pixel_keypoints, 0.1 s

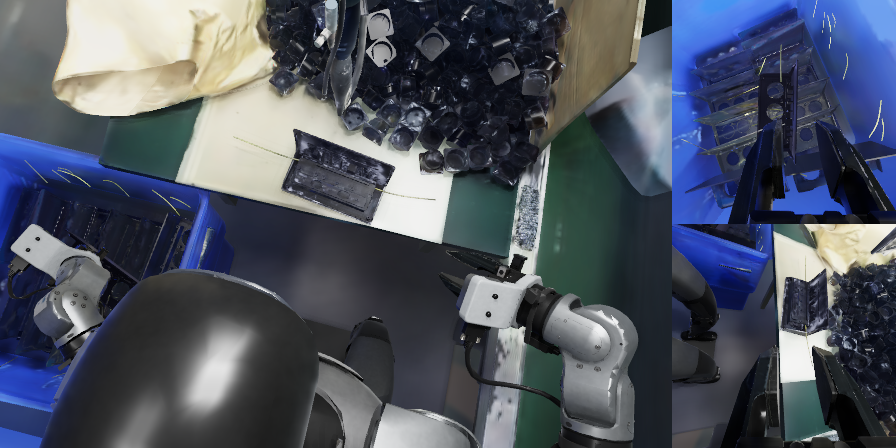R 145 54 545, -64 -33 70, 27 -94 -20, 25. L -446 58 740, -55 -14 82, 56 -80 23, 26. Camera 757, -1 -23 -97

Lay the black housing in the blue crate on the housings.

done
